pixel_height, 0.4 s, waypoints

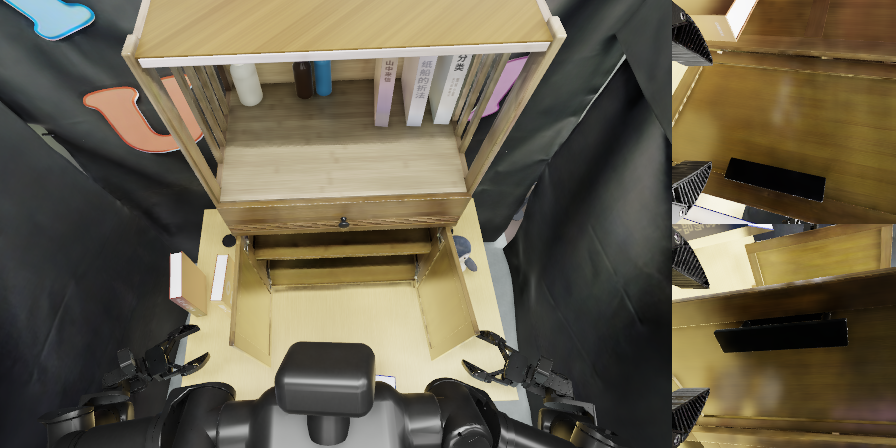R 362 1167 171, -85 18 49, 51 7 86, 86. L -412 1153 189, 86 14 49, 51 -14 -85, 84. Camera 1427, -2 90 44, 100 2 0

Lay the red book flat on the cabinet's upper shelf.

R452373207488510497499 L193334250477457513501
